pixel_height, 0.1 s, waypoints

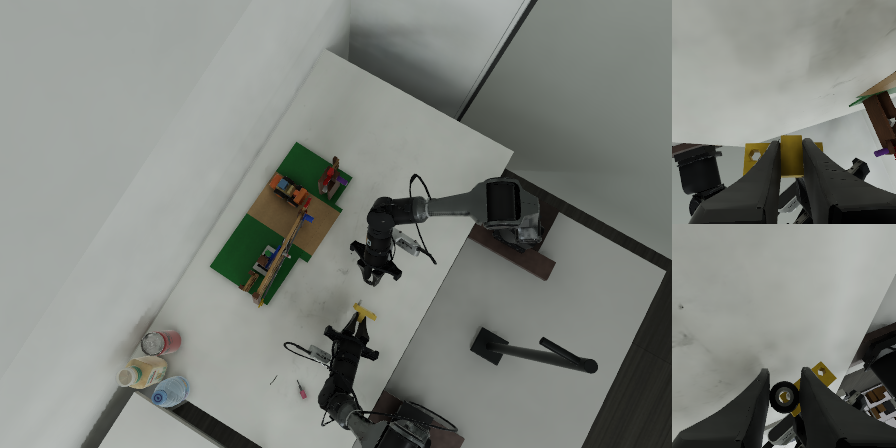R 89 1356 91, -7 79 -61, 74 -37 -56, 19. L 58 1376 -9, 26 53 80, -83 -29 47, 14. Camera 1440, 0 99 17, 100 0 0

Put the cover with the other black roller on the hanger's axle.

R370287078492503494498 L359319065500500501486
